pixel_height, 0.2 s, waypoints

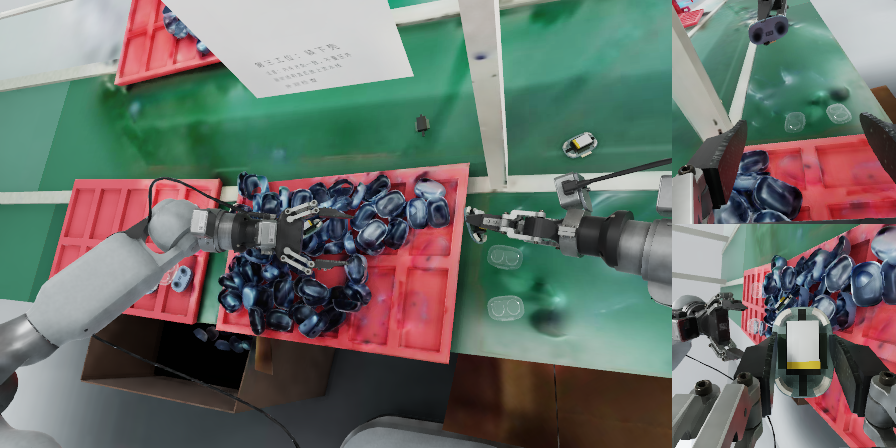R -28 651 194, -87 36 33, 41 91 8, 36. L -233 660 187, 94 32 -9, -14 14 -98, 71. Camera 861, -35 89 29, 93 36 0

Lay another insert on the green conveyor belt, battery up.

R522214194504501478489 L333232190511516528499
